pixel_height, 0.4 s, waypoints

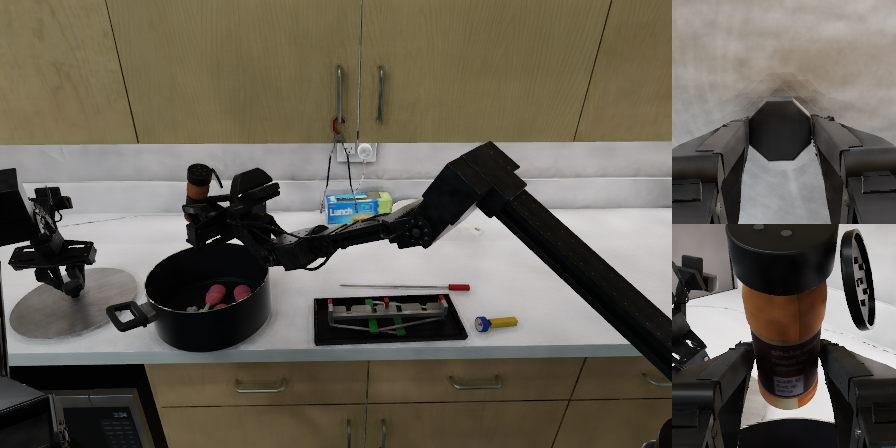R -253 330 692, -77 -9 63, 63 0 77, 37. L -571 545 740, -4 94 33, 99 -1 14, 34. Camera 591, 0 47 88, 100 0 0

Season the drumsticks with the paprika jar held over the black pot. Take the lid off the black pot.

R197205262534504472463 L071285047500500500526
